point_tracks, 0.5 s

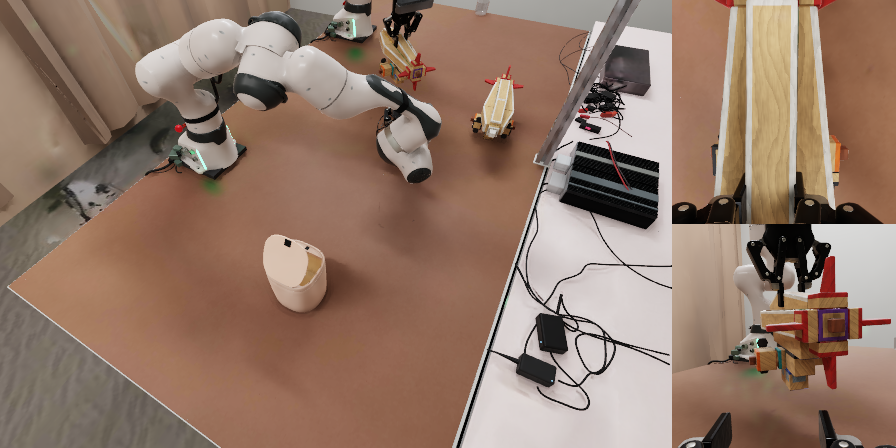R 223 -404 1230, -1 -79 62, 100 -3 -2, 64. L 229 -643 1293, 5 62 79, -96 26 -14, 32. Camera 848, -3 -62 -78
0: (406.9, 126.4, 1.156)
1: (389.7, 104.8, 1.231)
2: (414.8, 103.8, 1.229)
10: (403.8, 5.7, 1.198)
11: (393.8, 43.9, 1.289)
12: (407.5, 41.1, 1.296)

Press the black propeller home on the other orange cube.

0: (403.5, 113.2, 1.198)
1: (387.0, 93.1, 1.273)
2: (411.5, 92.2, 1.271)
10: (402.7, 6.3, 1.200)
11: (398.0, 44.2, 1.289)
12: (401.3, 42.0, 1.298)
